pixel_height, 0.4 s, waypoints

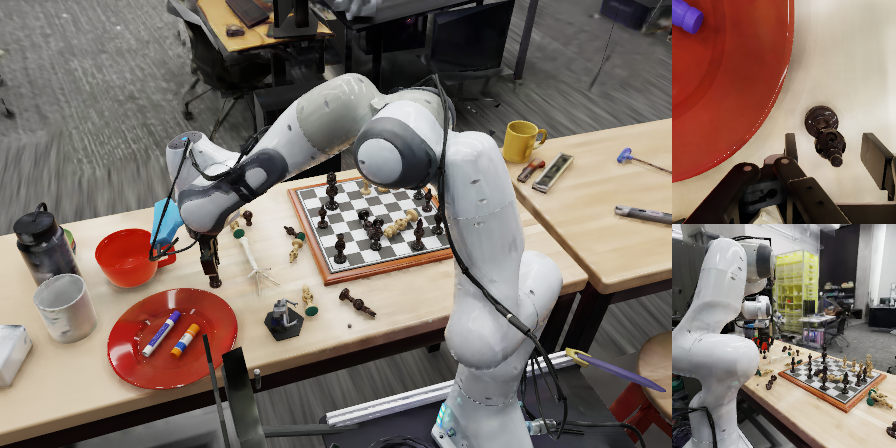R -276 917 933, 2 100 -1, -15 2 99, 50. Camera 965, 0 64 77, 100 0 0

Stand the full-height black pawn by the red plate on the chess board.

R214271043502497502499
